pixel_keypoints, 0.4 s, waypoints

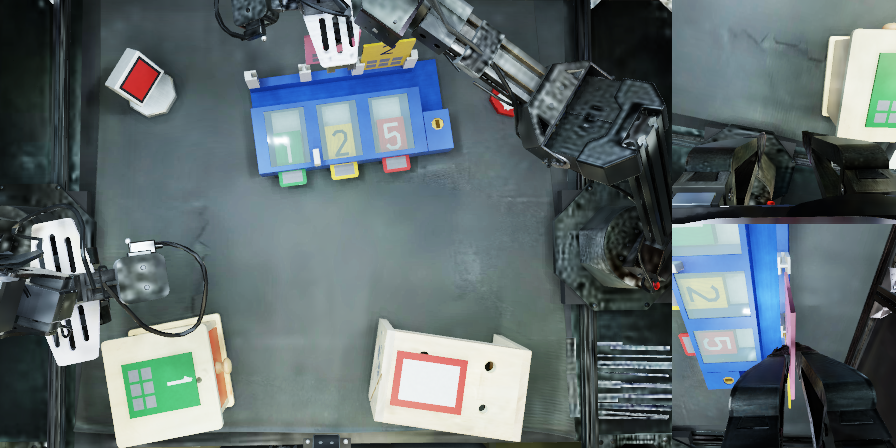R -2 -251 693, -2 4 100, -13 -99 4, 3. L -295 76 640, -2 5 100, 20 98 -5, 29. Camera 853, 2 -5 -100

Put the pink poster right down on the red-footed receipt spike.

R496158508497232506495213506 L212603500267623500260559500
